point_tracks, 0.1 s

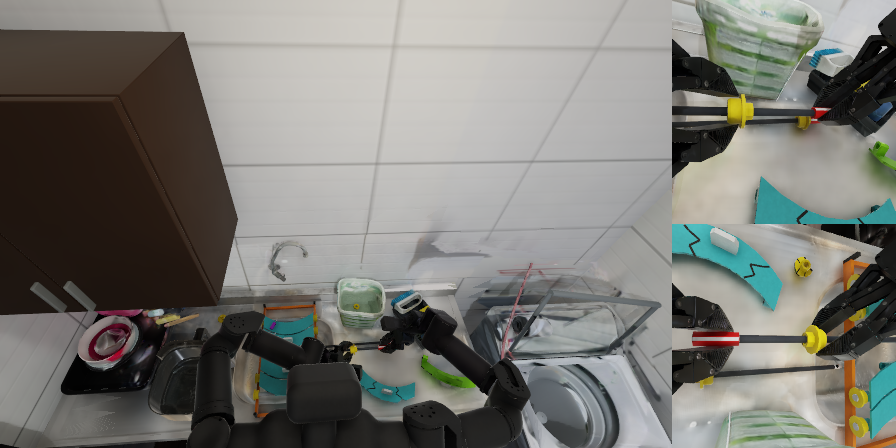R 196 506 1246, -45 65 61, -8 -71 70, 16. L 54 512 1243, 44 1 90, 4 100 -3, 32. Camera 1352, 3 -70 -72
0: (400.7, 334.9, 1.173)
1: (384.5, 351.8, 1.234)
2: (382.8, 343.0, 1.259)
10: (336.2, 360.8, 1.135)
11: (349.5, 355.6, 1.242)
12: (348.9, 342.6, 1.243)

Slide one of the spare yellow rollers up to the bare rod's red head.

0: (399.3, 335.1, 1.173)
1: (382.7, 350.0, 1.239)
2: (381.8, 345.2, 1.253)
10: (345.6, 359.9, 1.146)
11: (360.4, 355.3, 1.247)
12: (359.9, 342.7, 1.249)
